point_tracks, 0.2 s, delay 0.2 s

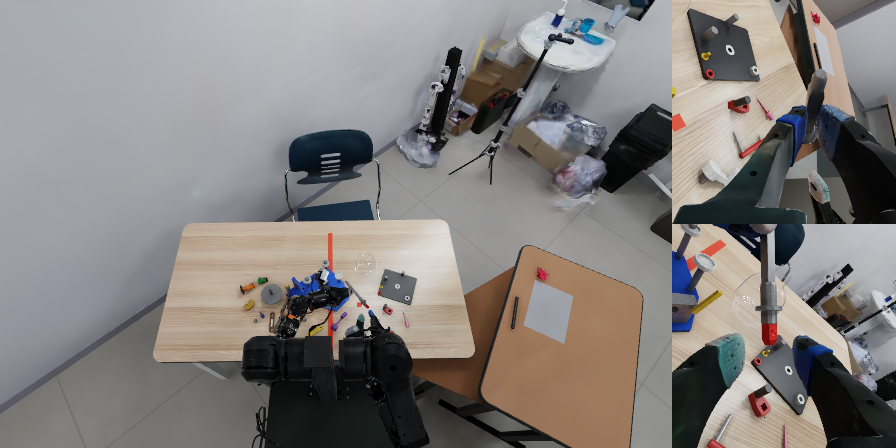R 102 305 1195, -6 -76 65, 74 -47 -48, 30. L 53 230 1211, 91 -16 38, 36 -10 -93, 8. Camera 1359, -1 -53 -85
0: (370.2, 348.6, 1.116)
1: (360.2, 316.3, 1.207)
2: (371.6, 311.2, 1.183)
10: (318.9, 299.2, 1.166)
11: (353.0, 291.1, 1.198)
12: (349.7, 290.5, 1.224)

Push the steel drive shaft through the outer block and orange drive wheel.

0: (371.0, 352.9, 1.109)
1: (361.0, 320.5, 1.201)
2: (372.6, 315.2, 1.177)
10: (318.9, 299.2, 1.166)
11: (352.5, 291.0, 1.202)
12: (350.2, 290.6, 1.220)
